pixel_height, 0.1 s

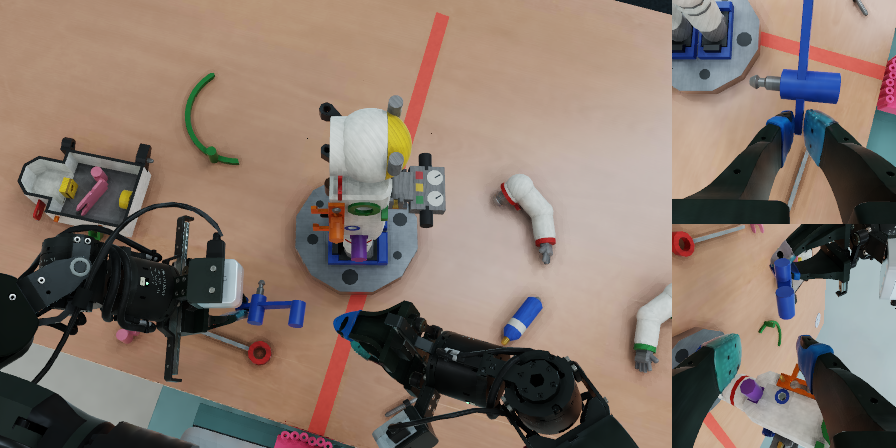R 17 722 125, -83 44 34, -38 -90 22, 33. L -106 776 161, 68 74 0, -1 1 -100, 5. Camera 912, 0 95 31, 100 0 0

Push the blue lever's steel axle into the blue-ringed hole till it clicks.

R349333197508495492501 L258311139501502498495
